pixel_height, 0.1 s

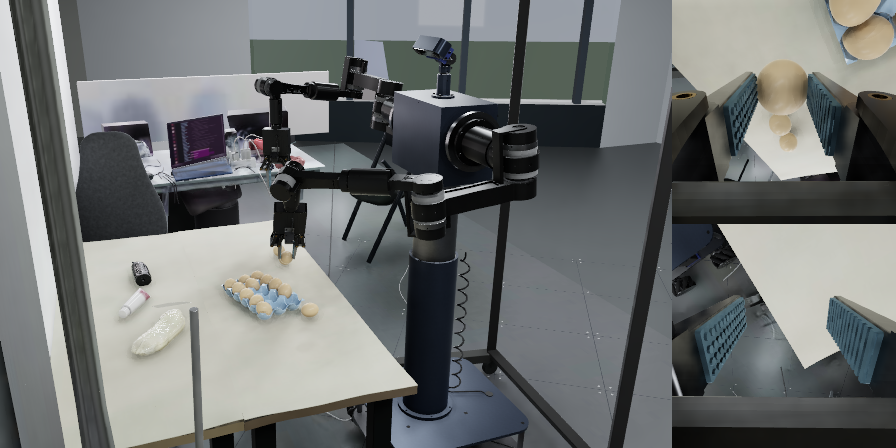R -211 663 2237, 0 100 1, -99 0 17, 56. L -150 755 1804, -11 88 46, -99 -7 -11, 35. Camera 867, 0 34 94, 100 0 0

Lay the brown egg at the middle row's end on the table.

R278184204500500500502 L290251097518495497495
